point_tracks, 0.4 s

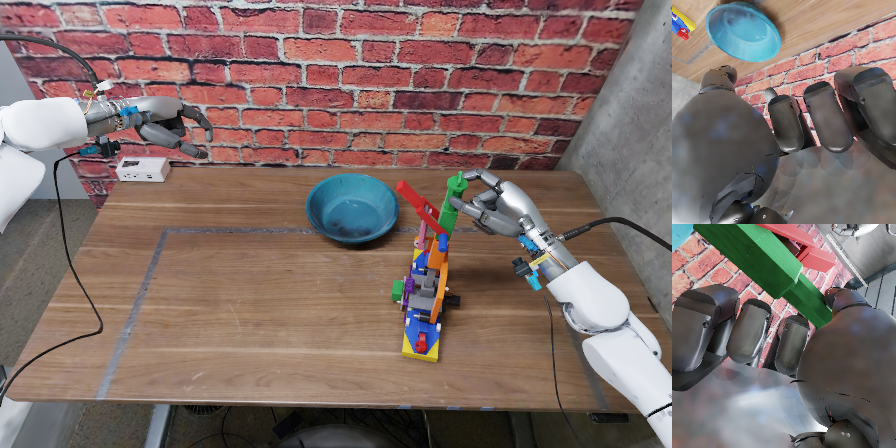R 211 -54 737, -97 -22 10, -23 72 -66, 23, tips -19 -140 246, -17 -172 247, -3 -137 150, 18 -140 143, 34 -151 127. L -259 -152 811, 55 54 63, -3 -75 66, 37, tips -47 143 238, -46 187 238, -19 146 142, 0 150 131, 19 159 122. Camera 890, 0 -66 -75
0: (522.2, 208.5, 0.725)
1: (454.6, 185.8, 0.751)
2: (453.5, 202.0, 0.723)
3: (-0.019, -0.140, 0.246)
4: (-0.017, -0.172, 0.247)
5: (-0.003, -0.137, 0.150)
6: (0.018, -0.140, 0.143)
7: (0.034, -0.151, 0.127)
10: (153.6, 102.0, 0.735)
11: (206.9, 137.8, 0.830)
12: (201.6, 155.9, 0.792)
13: (-0.047, 0.143, 0.238)
14: (-0.046, 0.187, 0.238)
15: (-0.019, 0.146, 0.142)
16: (0.000, 0.150, 0.131)
17: (0.019, 0.159, 0.122)

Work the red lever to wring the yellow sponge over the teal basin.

0: (521.3, 209.5, 0.729)
1: (453.7, 191.0, 0.747)
2: (453.2, 198.6, 0.734)
3: (-0.019, -0.139, 0.246)
4: (-0.016, -0.172, 0.247)
10: (153.7, 102.0, 0.735)
11: (207.1, 137.3, 0.831)
12: (201.5, 156.5, 0.791)
